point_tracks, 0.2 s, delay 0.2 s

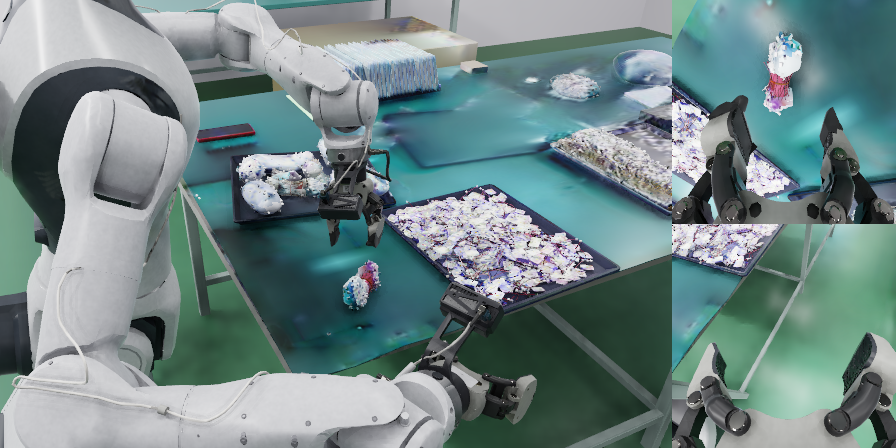R 201 191 774, 62 -7 78, 75 34 -57, 121. L 33 31 1064, 8 96 28, -94 -2 33, 66. Camera 690, 0 -85 -52
0: (445.1, 396.0, 0.681)
1: (443.0, 344.0, 0.814)
2: (538.9, 395.6, 0.735)
10: (349.3, 176.3, 1.030)
11: (331.8, 240.5, 1.078)
12: (377.2, 241.9, 1.050)

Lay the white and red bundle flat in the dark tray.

0: (445.2, 396.1, 0.681)
1: (443.1, 344.1, 0.814)
2: (539.0, 395.8, 0.734)
10: (350.7, 183.6, 1.027)
11: (333.2, 247.2, 1.077)
12: (378.7, 249.2, 1.047)
